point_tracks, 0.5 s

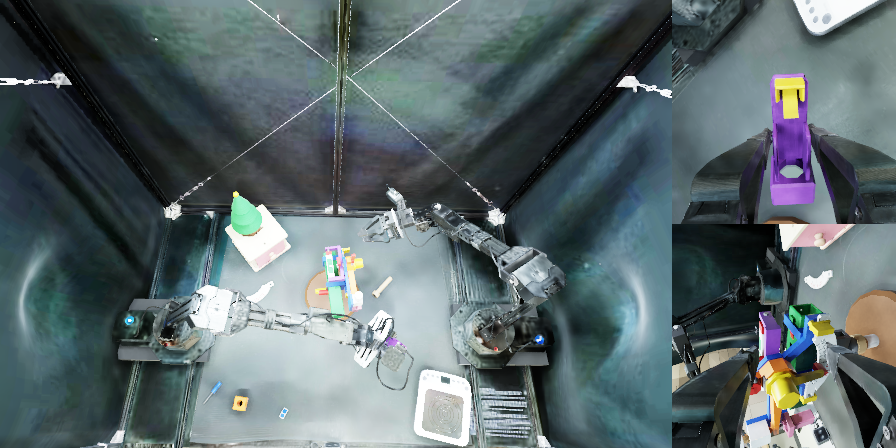R 81 33 1118, -94 27 21, 30 33 90, 50. L 154 334 1084, 61 34 72, -48 88 -1, 27. Camera 1256, 2 -44 -90
0: (403.7, 224.3, 1.093)
1: (360.8, 231.7, 1.087)
2: (366.3, 238.8, 1.150)
10: (366.9, 336.0, 0.998)
11: (386.3, 348.8, 1.084)
12: (394.2, 334.4, 1.084)

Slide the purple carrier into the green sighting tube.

0: (414.7, 244.1, 1.125)
1: (379.2, 266.9, 1.114)
2: (389.0, 274.5, 1.167)
10: (367.2, 336.0, 0.997)
11: (389.0, 344.7, 1.082)
12: (392.4, 338.5, 1.082)
